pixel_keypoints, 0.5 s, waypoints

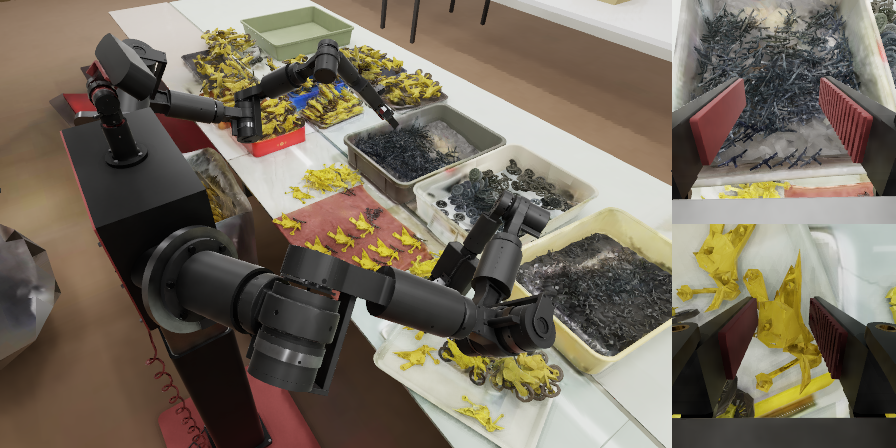R 219 244 1072, -37 80 46, -52 -59 62, 41. L 177 -344 1416, 55 35 76, 50 59 -64, 58. Camera 956, 1 -73 -69

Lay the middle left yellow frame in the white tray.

R608599514591662516579641508 L535315500561355498545337502
